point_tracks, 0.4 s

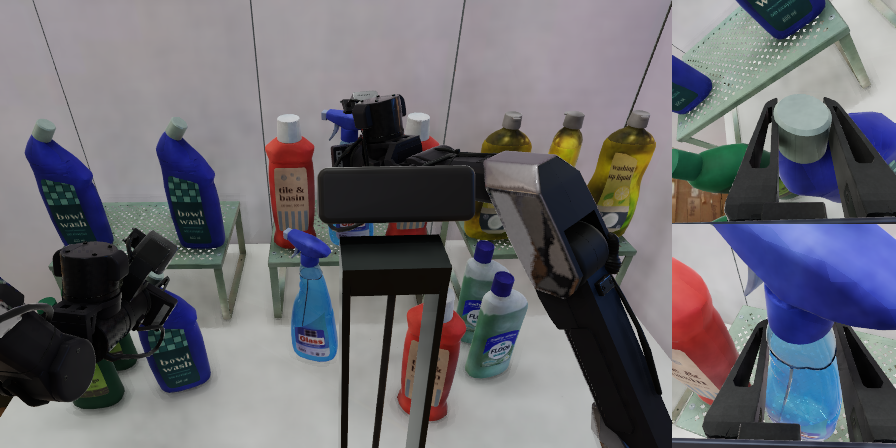R 24 -128 807, -30 -29 91, 95 -17 26, 40. L -274 79 692, 1 -26 97, 83 54 13, 30. Camera 692, 0 -83 -56
0: (376.0, 163.2, 0.698)
1: (333.7, 153.5, 0.799)
2: (365.7, 149.0, 0.815)
10: (115.9, 311.8, 0.576)
11: (168.5, 285.3, 0.695)
12: (139.2, 267.8, 0.689)

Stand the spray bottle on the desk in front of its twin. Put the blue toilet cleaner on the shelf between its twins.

0: (384.2, 144.7, 0.660)
1: (347.5, 132.9, 0.763)
2: (358.6, 131.5, 0.769)
10: (106.5, 280.2, 0.558)
11: (152.9, 249.0, 0.673)
12: (140.6, 241.8, 0.670)
